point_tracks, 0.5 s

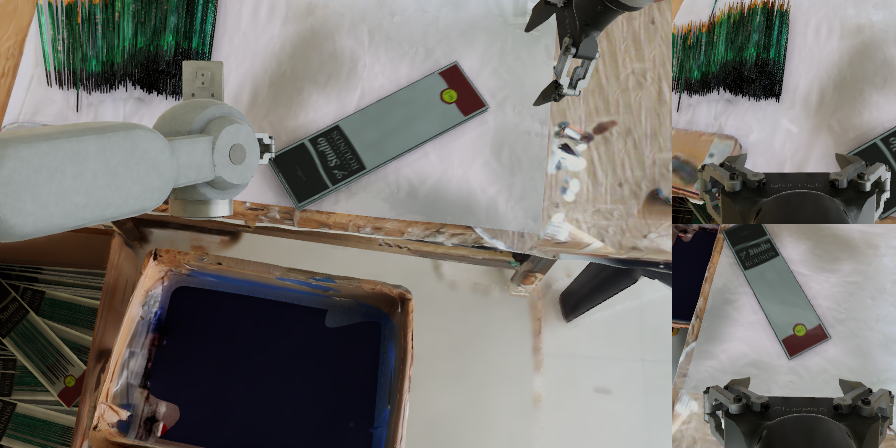R 238 -191 1025, -32 33 89, -2 -94 34, 101. L -153 -97 1042, -11 -12 99, 99 0 11, 102. Camera 999, 0 -35 -94
0: (587.8, 14.1, 0.918)
1: (534.9, 112.1, 1.004)
2: (525.0, 25.8, 1.045)
10: (209.0, 149.2, 0.923)
11: (262.1, 146.4, 1.048)
12: (163.5, 145.5, 1.035)

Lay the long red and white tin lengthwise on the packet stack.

0: (632.6, 5.8, 0.901)
1: (560.7, 101.1, 0.984)
2: (561.8, 13.8, 1.026)
10: (156.8, 124.9, 0.920)
11: (179.6, 111.4, 1.051)
12: (98.2, 165.2, 1.012)
